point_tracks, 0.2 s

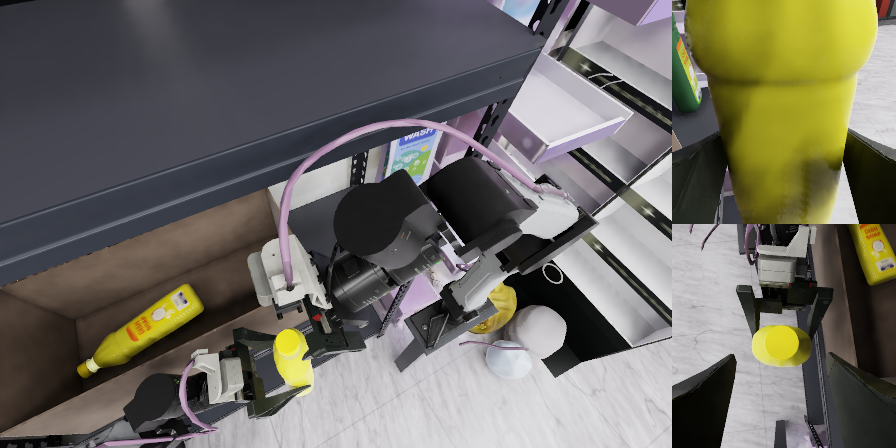R -46 127 391, -79 55 27, -38 -78 49, 68. L -68 240 550, 95 -32 5, 30 81 -51, 79. Camera 800, 0 -55 -84
0: (378.7, 277.8, 0.358)
1: (310.8, 362.7, 0.369)
2: (287.6, 295.5, 0.412)
10: (230.1, 385.8, 0.544)
11: (303.8, 392.7, 0.525)
12: (290.3, 334.0, 0.575)

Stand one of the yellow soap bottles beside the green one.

0: (379.6, 280.9, 0.369)
1: (313.0, 363.9, 0.378)
2: (289.9, 297.5, 0.421)
10: (230.0, 385.3, 0.541)
11: (300.9, 379.1, 0.531)
12: (292.9, 344.3, 0.560)
